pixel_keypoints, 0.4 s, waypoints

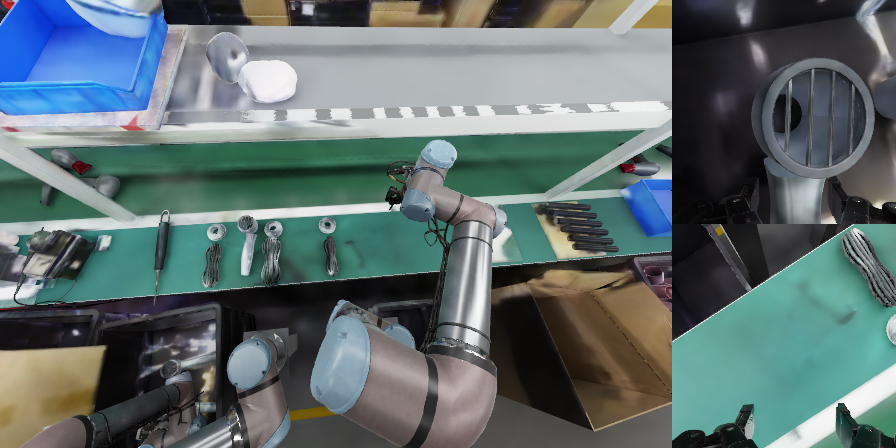R 230 -45 844, -5 39 92, -88 -45 14, 69. L -636 766 990, -22 21 95, 11 -97 23, 59. Camera 988, 6 -40 -92

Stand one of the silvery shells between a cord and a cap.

R576456500577490499552472501 L336798499350765494348781504
